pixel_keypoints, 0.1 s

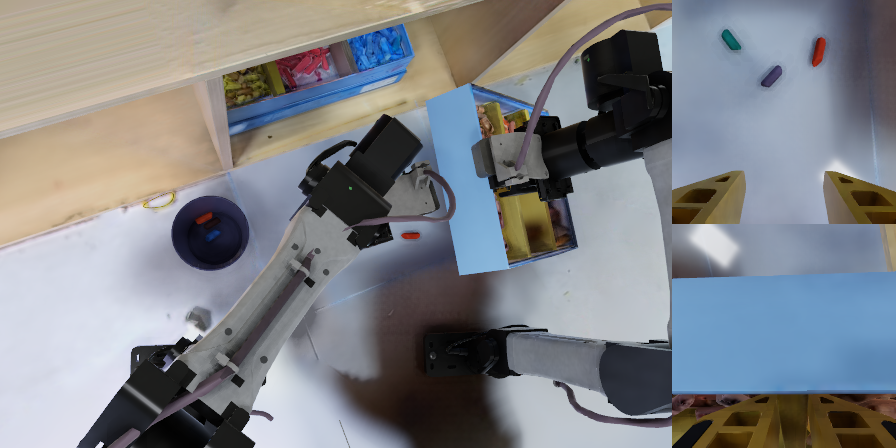R 211 -65 638, -55 17 82, -18 -98 8, 12. L 46 -14 685, 22 7 97, 27 95 -13, 40. Camera 794, 18 -12 -98

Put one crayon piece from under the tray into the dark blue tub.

R741389502658444503654415502 L516472505538518503526455504
